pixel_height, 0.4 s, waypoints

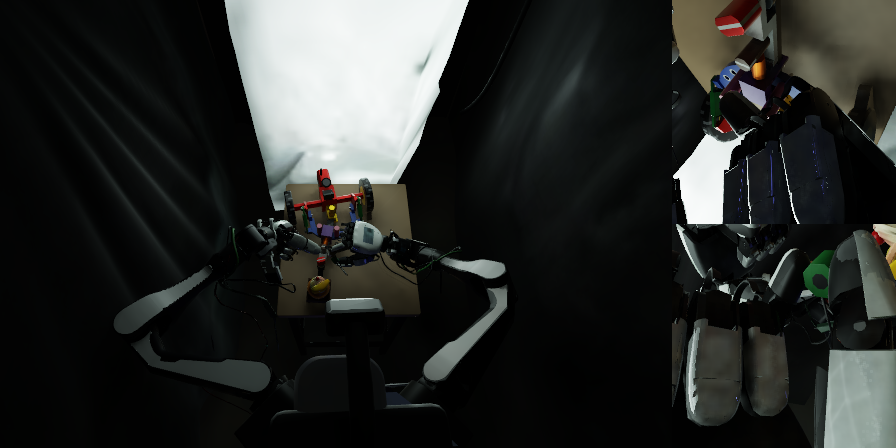R 7 1048 469, -70 30 -65, 63 69 -36, 18, tips 49 90 59, 51 47 65, 27 74 -2, 39 71 -18, 48 69 -36. L -56 1010 486, 94 30 19, -35 73 59, 31, tips 33 -107 65, 36 -42 72, 25 -74 9, 40 -72 -4, 57 -69 -15. Camera 1163, 1 87 49, 100 -1 0

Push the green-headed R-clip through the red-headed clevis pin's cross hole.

R331251129487506516482t500500500i500500500r500500500l500500500 L313248153500499499503t500500500i500499500
